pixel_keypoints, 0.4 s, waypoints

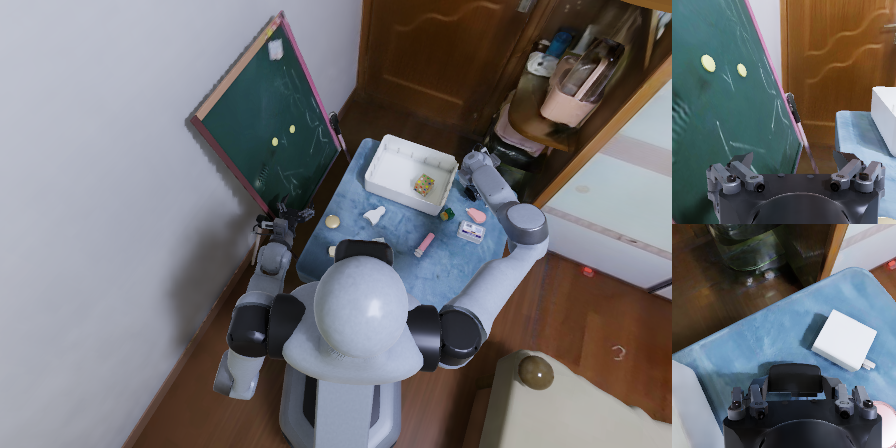R 545 -122 1493, 30 23 93, 59 72 -37, 60. L -128 -99 1361, 22 -70 68, 97 21 -10, 90. Camera 1289, 1 -46 -89

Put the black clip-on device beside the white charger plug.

R637440501626442503644467499
